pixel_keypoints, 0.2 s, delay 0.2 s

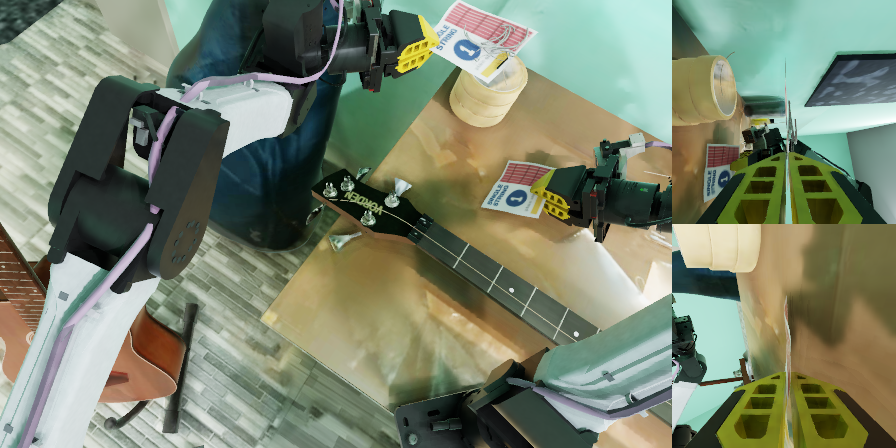R 289 -47 605, -73 -21 65, 40 65 65, 2. L 119 -232 545, 99 -11 7, 1 -40 -92, 1. Camera 545, 10 -40 -91

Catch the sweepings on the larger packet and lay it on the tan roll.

R796492544700451523699463520 L522247558607226584604242574
